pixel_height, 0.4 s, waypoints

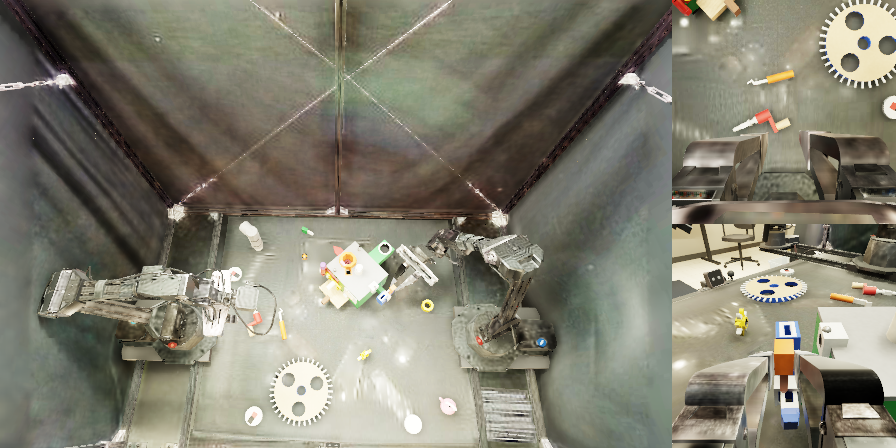R 189 1132 349, -73 25 -64, -66 0 75, 14. L -249 976 231, 29 96 -1, -2 0 -100, 24. Camera 1250, 1 90 44, 100 -1 0

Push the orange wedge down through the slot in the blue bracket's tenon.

R394286112500499500486 L237312275500500500499
